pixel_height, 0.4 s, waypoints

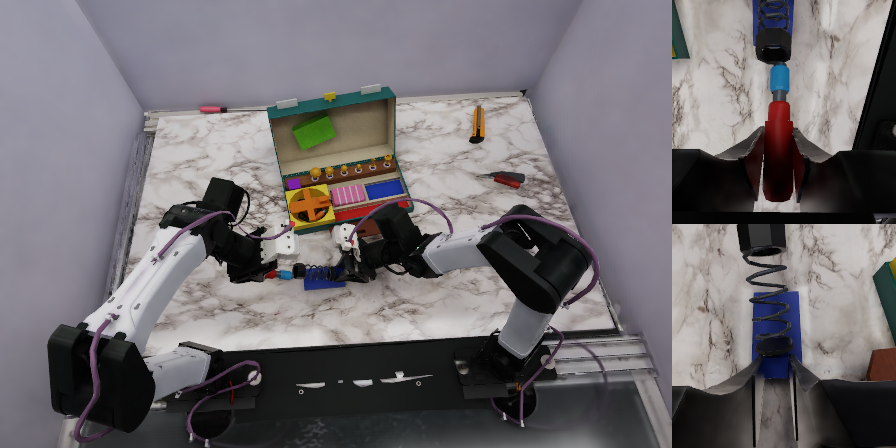R -5 861 345, -89 45 -8, -9 1 100, 22. L -169 779 316, 51 86 5, 14 -2 -99, 26. Camera 890, -1 88 48, 100 2 0

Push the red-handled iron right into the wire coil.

R340272029500501500478 L260264127502503498474
